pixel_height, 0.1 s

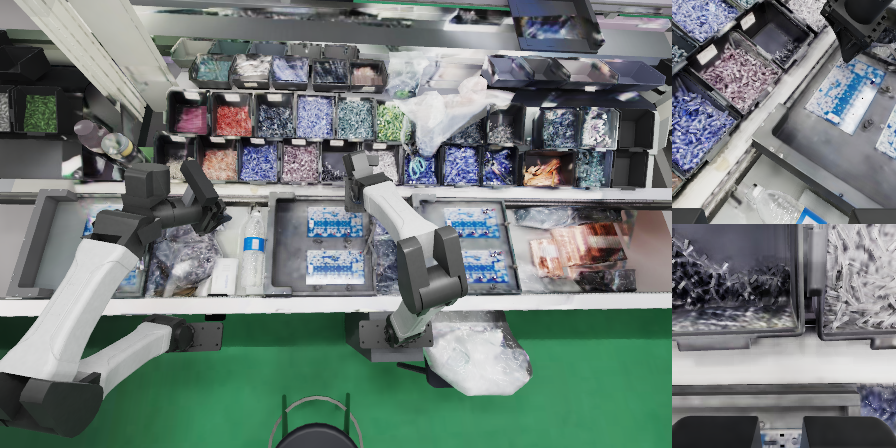R 106 827 313, 0 94 34, 100 0 0, 1. L -225 685 240, 62 66 43, 57 0 -82, 25. Camera 956, 6 95 31, 100 -6 0

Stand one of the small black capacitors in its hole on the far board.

R354211126499502501499 L224215271500500500499
